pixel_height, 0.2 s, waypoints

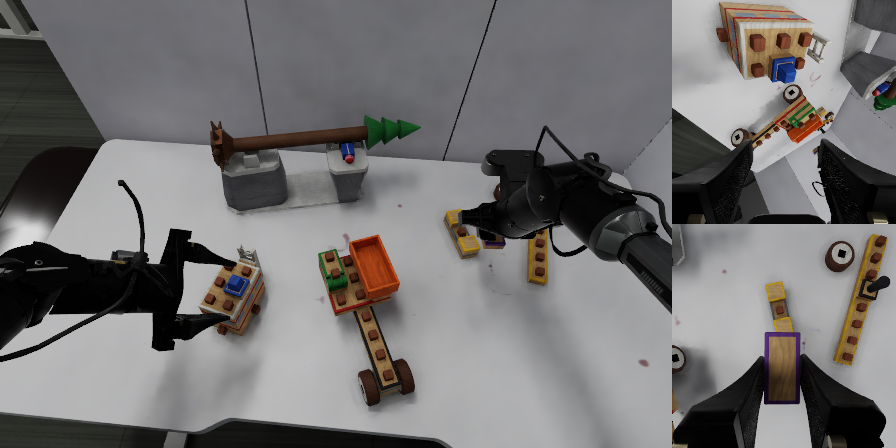R 249 551 378, -1 92 38, 100 1 -1, 31. L -155 511 251, 65 69 32, 12 -51 85, 65. Camera 697, 0 82 57, 100 0 0

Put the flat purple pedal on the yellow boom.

R517237162505506498470 L221290186500500500501
